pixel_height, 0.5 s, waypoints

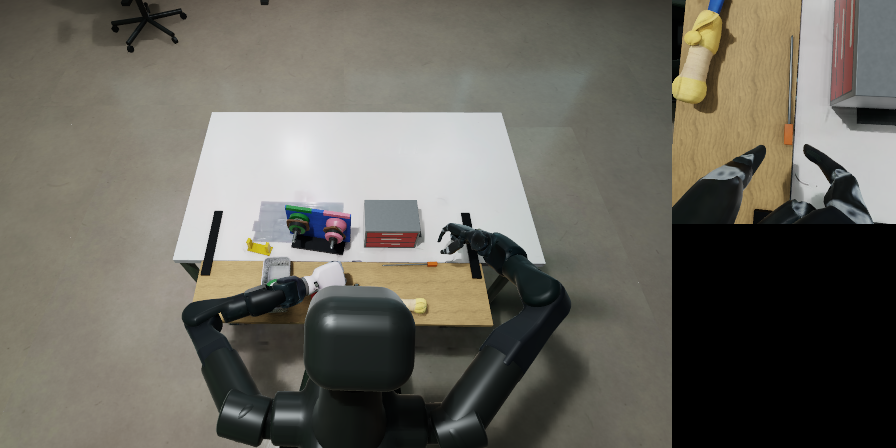R 323 1123 622, -38 92 -9, -4 8 100, 33, tips 8 89 174, 9 141 188, -5 90 119, -23 94 124, -42 95 121. L -24 1187 533, -4 85 52, 98 -6 17, 16, tips -14 113 164, -14 157 172, 1 110 113, 22 112 112, 38 116 113. Camera 1257, -1 85 53, 100 1 0

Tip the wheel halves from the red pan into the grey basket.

R441246135500500500497i500500500l500500500 L334283053500500500484t500500500i500501500l500500500
